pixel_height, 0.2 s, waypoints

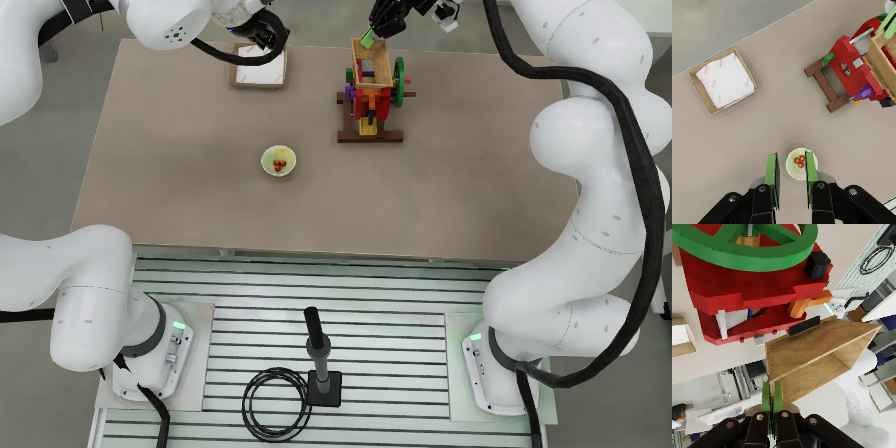R 73 812 752, -64 66 -40, 21 -35 -91, 4. L -119 745 679, 21 92 33, 90 -5 -44, 28. Camera 1076, 1 92 38, 100 -1 0

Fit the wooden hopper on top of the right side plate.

R367032261494508501496 L269045332500500500499
